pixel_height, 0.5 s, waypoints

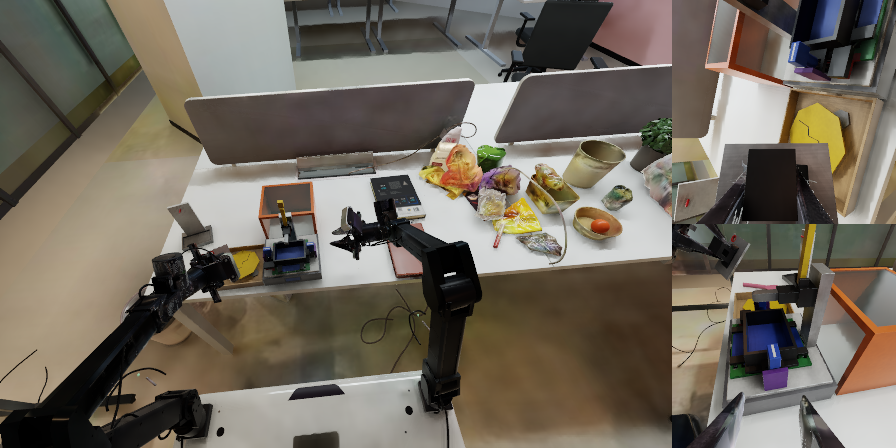R -26 685 514, -94 34 9, 10 0 99, 36. L -352 668 421, 25 55 80, 29 74 -60, 28. Camera 831, -3 77 64, 100 3 0

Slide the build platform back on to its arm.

R335238146500500500501 L248260164490444452472
